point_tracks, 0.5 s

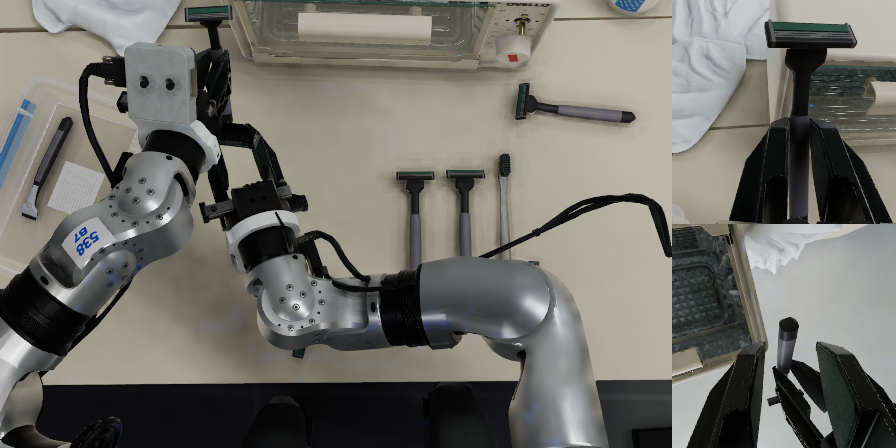R -93 -76 740, -32 -87 38, -94 25 -21, 28. L -105 -141 710, 22 -80 56, 97 13 -19, 11. Camera 842, -4 -17 -99
0: (271.3, 256.9, 0.694)
1: (259.0, 133.4, 0.746)
2: (207.1, 145.7, 0.735)
10: (169.2, 166.1, 0.643)
11: (231.8, 62.2, 0.707)
12: (198.2, 59.0, 0.713)

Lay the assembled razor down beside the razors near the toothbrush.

0: (264.7, 239.0, 0.698)
1: (253.9, 117.9, 0.750)
2: (202.3, 129.7, 0.741)
10: (169.3, 166.0, 0.643)
11: (225.9, 61.7, 0.708)
12: (204.0, 59.6, 0.712)
